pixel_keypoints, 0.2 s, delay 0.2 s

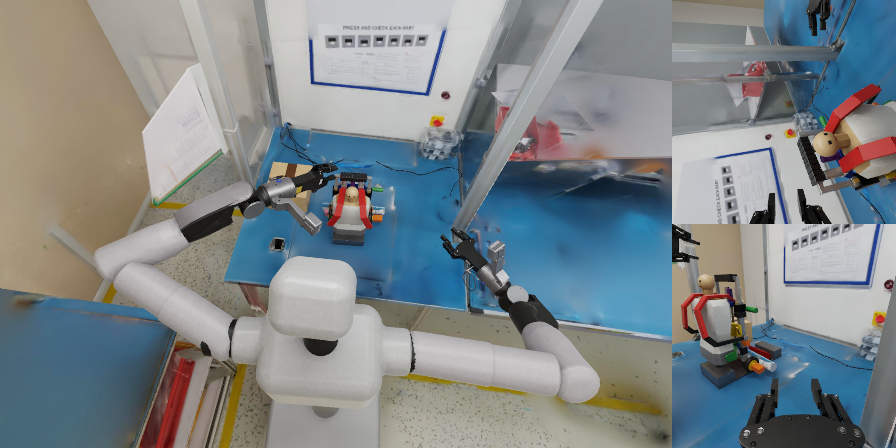R 360 36 1176, -59 -69 42, 81 -50 32, 38. L -12 -144 1056, 79 -34 52, -24 61 76, 26. Camera 1173, 1 -52 -85

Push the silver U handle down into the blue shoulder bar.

done
